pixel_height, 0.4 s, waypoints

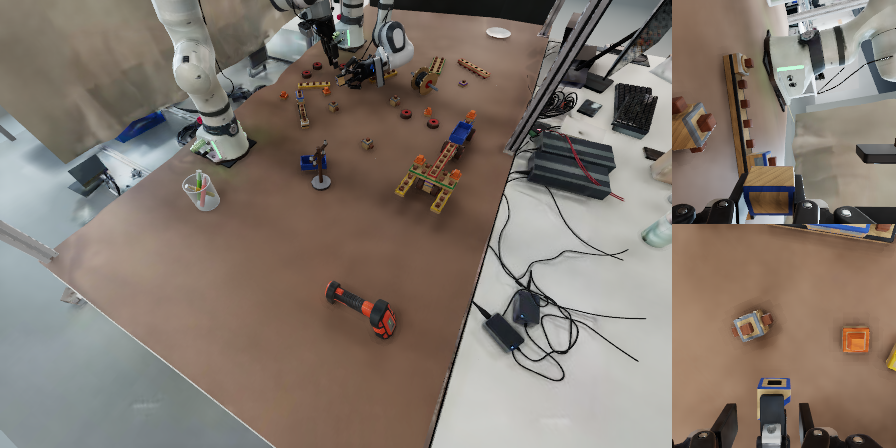R -20 594 1230, 22 97 -10, -37 18 91, 47. L 9 661 1227, -91 15 -38, -21 -97 11, 32. Camera 765, -1 83 56, 100 2 0

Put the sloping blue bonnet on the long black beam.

R334064171500501500498 L341080103500500499469
